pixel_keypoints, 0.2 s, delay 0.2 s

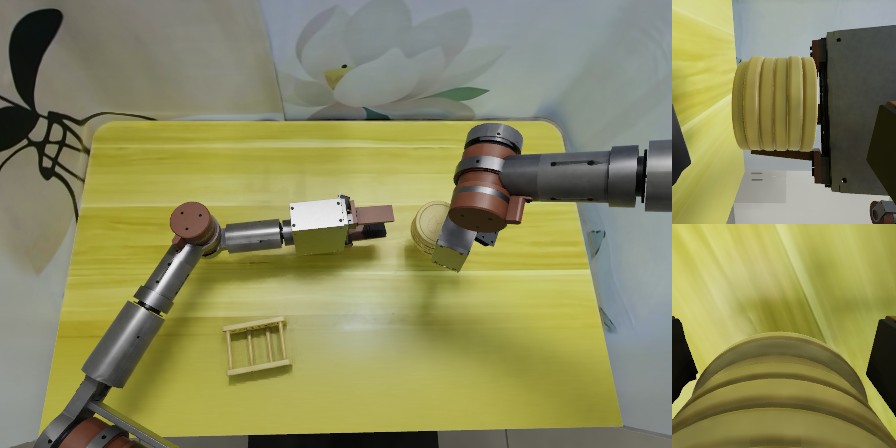R 198 27 692, 12 38 92, -42 86 -30, 72. L 74 -2 681, 99 -10 7, 3 -32 -95, 72. Camera 771, 3 -31 -95

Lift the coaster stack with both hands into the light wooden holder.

R631476491626488490610551496 L472510500
